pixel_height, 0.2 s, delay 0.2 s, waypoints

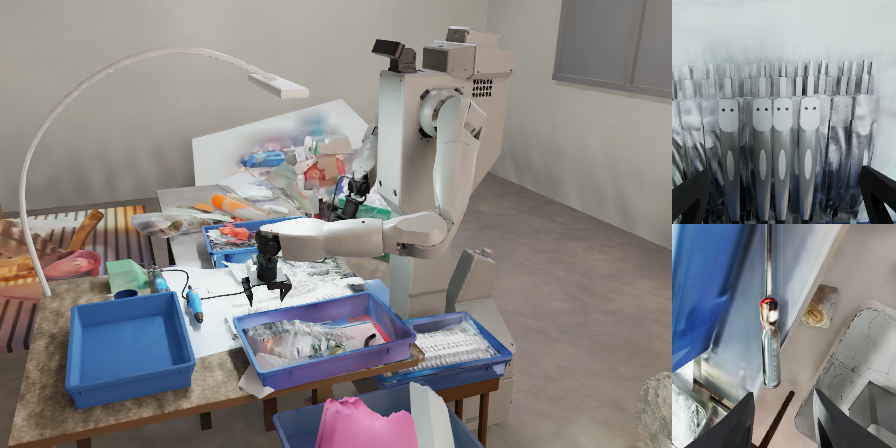R 15 826 2113, -35 93 -13, 68 35 65, 35. L -205 807 1555, -8 97 21, 94 0 35, 89. Camera 876, 0 34 94, 100 0 0

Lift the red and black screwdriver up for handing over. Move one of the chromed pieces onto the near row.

R339237053500501501499 L266300069500500499500
